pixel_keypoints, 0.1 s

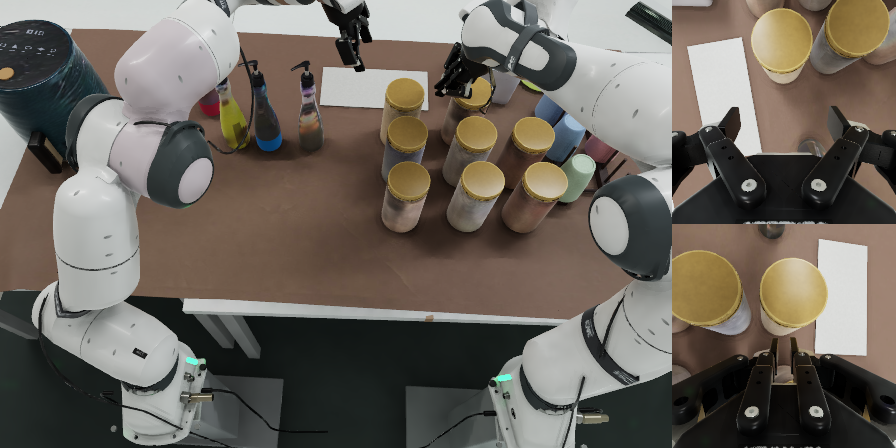R 234 -299 1122, -41 28 87, 1 -95 32, 15. L 60 -361 1084, 35 48 80, -22 88 -43, 82. Camera 1077, 0 -44 -90

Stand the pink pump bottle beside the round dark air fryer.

R644249493609307492607282494 L488175477508272476515216481
